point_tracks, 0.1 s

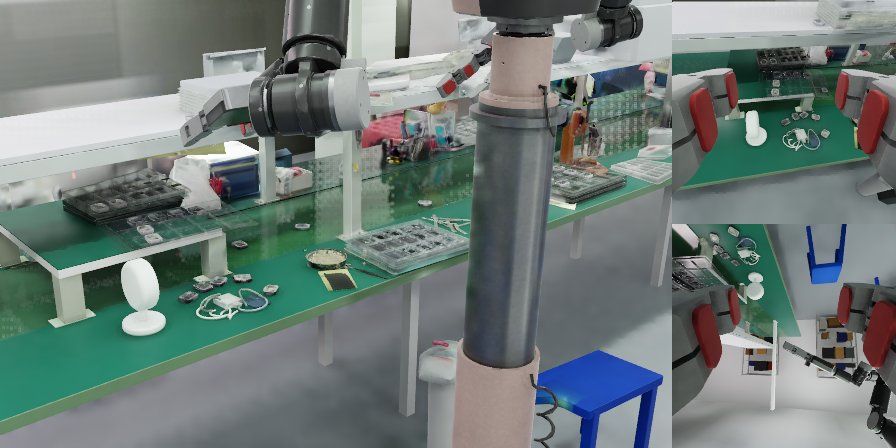R 286 -300 1827, -70 69 -17, 50 30 -81, 105. L -236 -182 1556, -43 14 89, 87 -17 45, 106. Base. Camera 860, 0 -94 -34
0: (493.0, 61.5, 1.848)
1: (442.3, 90.9, 1.878)
2: (475.8, 100.1, 1.776)
10: (236.3, 116.2, 1.449)
11: (246.3, 128.7, 1.584)
12: (186.3, 136.2, 1.527)
base: (0.000, 0.000, 0.000)

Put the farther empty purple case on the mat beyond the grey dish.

0: (492.9, 61.4, 1.848)
1: (442.3, 90.8, 1.878)
2: (475.6, 99.9, 1.776)
10: (236.3, 116.1, 1.449)
11: (246.4, 128.7, 1.584)
12: (186.4, 136.3, 1.527)
base: (0.008, -0.006, -0.003)
